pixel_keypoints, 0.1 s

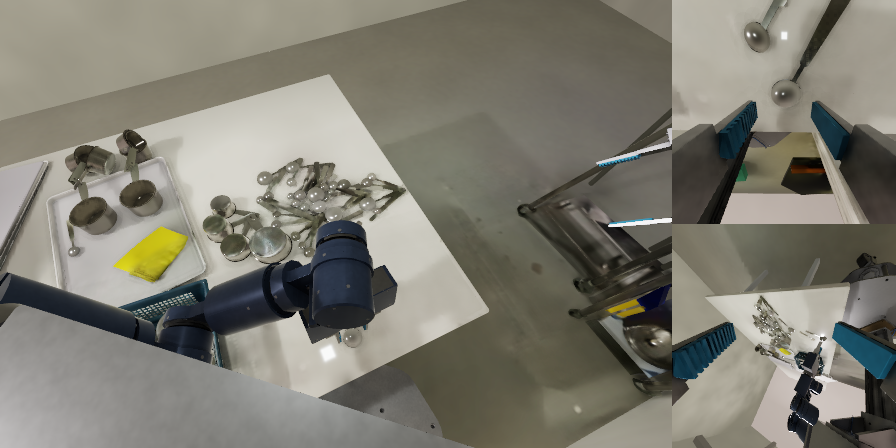R 438 -49 503, -61 15 78, 8 99 -13, 92. L 30 210 631, 8 62 78, 90 -37 21, 51. Base. Head 15 60. Camera 709, -1 -50 -87

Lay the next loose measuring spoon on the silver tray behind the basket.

R879422500 L514622515533648514499673512 B500500500
